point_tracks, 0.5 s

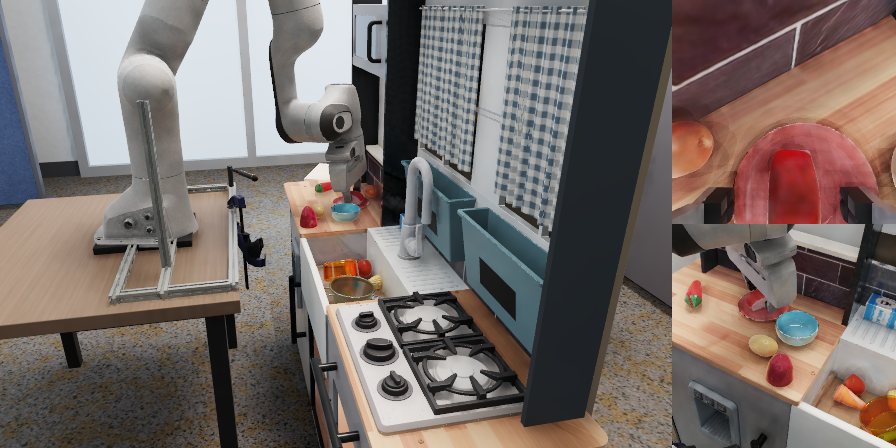R 44 -79 1396, 12 93 34, -32 36 -88, 65. Camera 494, -1 -92 -39
0: (347.5, 149.9, 1.354)
1: (357.2, 189.3, 1.433)
2: (347.9, 199.4, 1.358)

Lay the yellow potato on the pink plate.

0: (333.2, 137.1, 1.309)
1: (341.7, 178.1, 1.391)
2: (336.6, 188.2, 1.315)
